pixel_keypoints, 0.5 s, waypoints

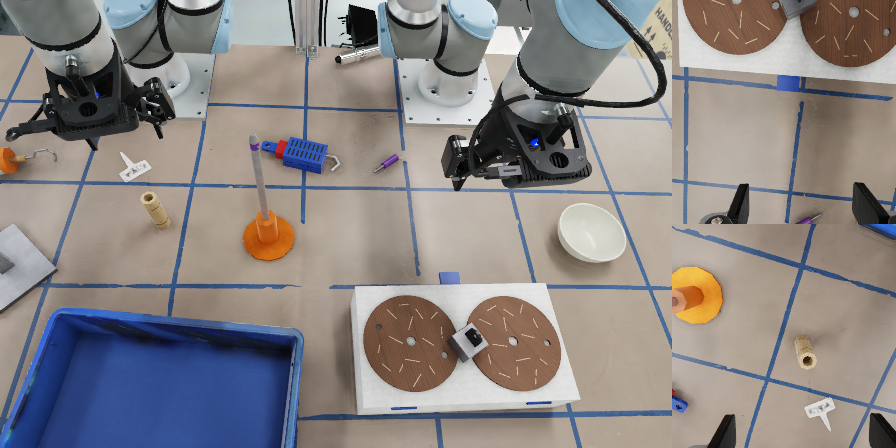R -307 -124 646, -12 39 91, -95 22 -22, 88. L 205 -60 617, -3 43 90, -99 9 -8, 70. Camera 813, 6 -50 -86

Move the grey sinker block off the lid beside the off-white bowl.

L680608564622675529671628562
